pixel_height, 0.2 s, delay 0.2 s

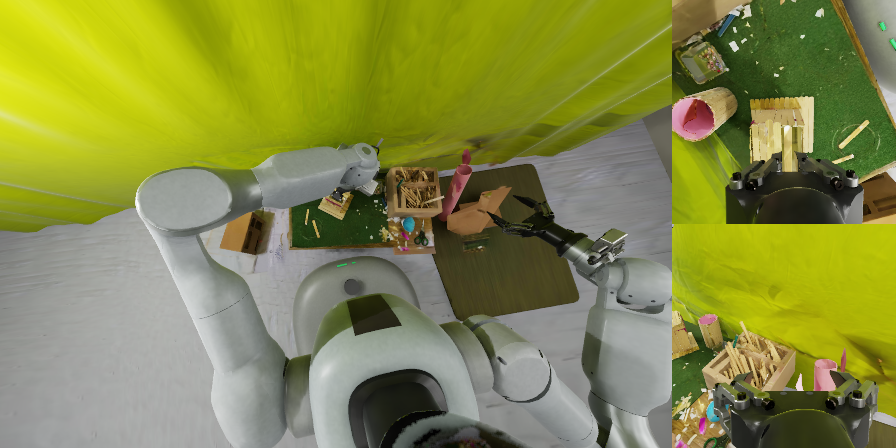R 498 623 170, -41 57 71, 86 -2 51, 97. L 4 768 248, -16 98 8, -47 0 -88, 15. Camera 899, 0 98 17, 100 0 0

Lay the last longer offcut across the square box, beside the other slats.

L330200150498528497506
